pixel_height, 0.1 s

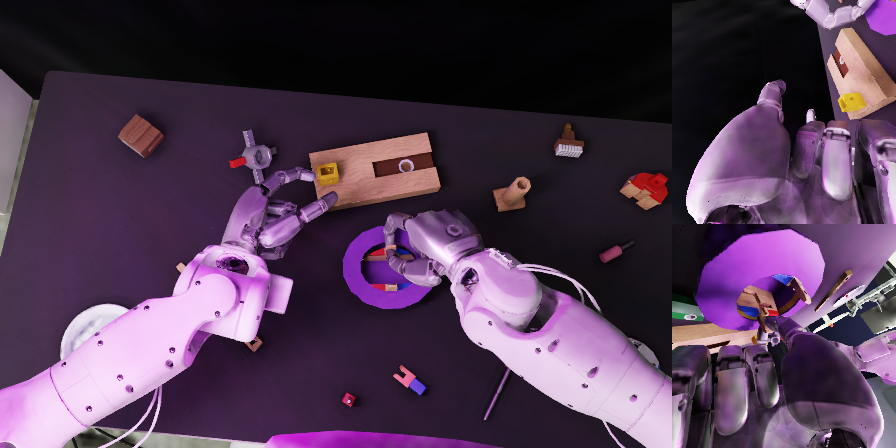R 80 884 197, -51 86 5, -4 4 -100, 3, tips -39 -89 193, -39 -99 193, -24 -78 97, -4 -79 90, 16 -86 80. L -23 787 255, 90 23 38, -43 64 63, 59, tips -51 67 197, -50 137 198, -24 82 99, -5 83 92, 16 87 82. Camera 953, 0 97 26, 100 0 0

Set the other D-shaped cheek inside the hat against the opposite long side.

R387245070500500500497t500500500 L320193166500500500502t500500500i500500500
